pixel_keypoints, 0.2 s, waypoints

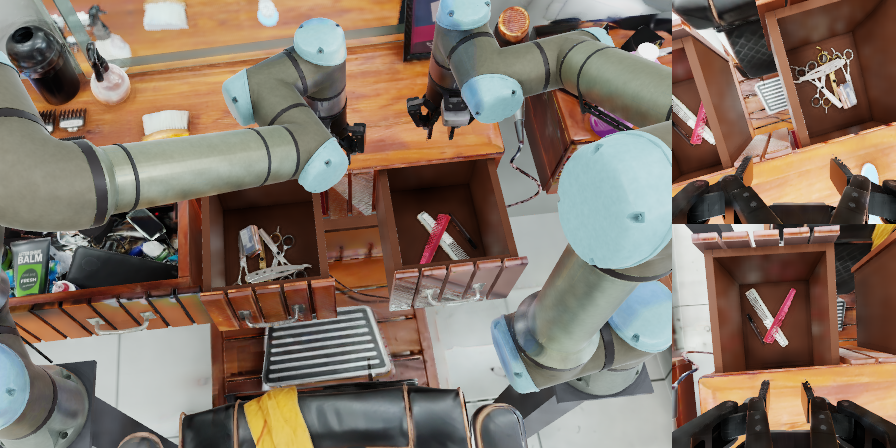R 194 -174 1217, 2 45 89, -100 4 0, 35. L -16 -130 1232, 2 45 89, -98 -14 10, 78. Camera 1334, -2 -45 -89

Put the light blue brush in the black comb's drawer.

R567292518578352516546353516 L446330504428385502476389505
